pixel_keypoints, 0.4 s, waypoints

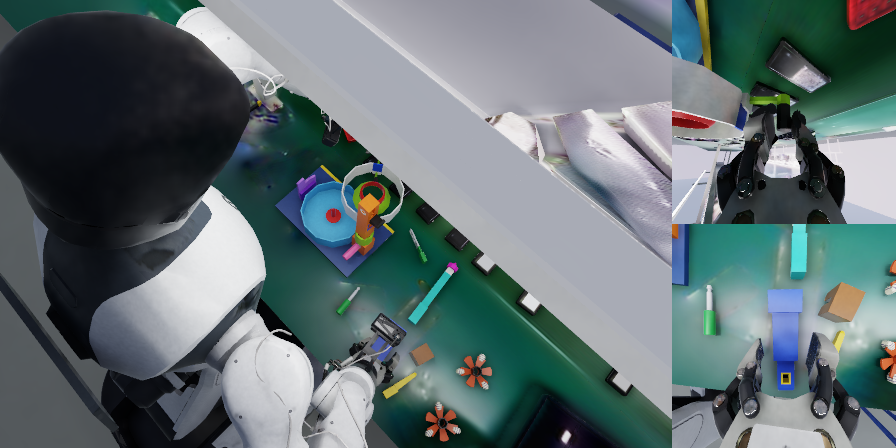R 101 292 1045, 38 -15 91, 78 59 -22, 64. L 118 -199 1164, 36 41 84, 21 -91 35, 19. Camera 1131, 0 -35 -94

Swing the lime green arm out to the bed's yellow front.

R527724500528670501559708499 L534346502548383499546393505
